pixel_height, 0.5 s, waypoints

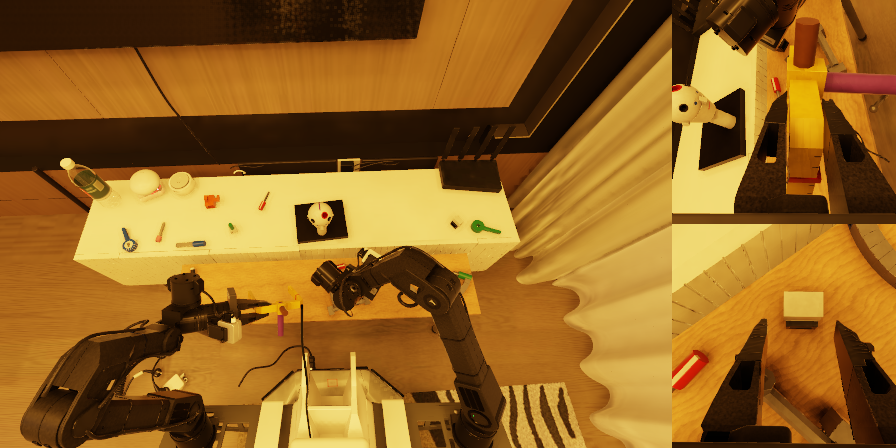R 92 926 306, 39 71 59, 82 2 -57, 39. L -171 784 172, 91 35 22, -3 59 -81, 18. Camera 982, 0 89 45, 100 0 0

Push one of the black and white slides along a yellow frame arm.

R374269027500499499501 L265309198500500500482
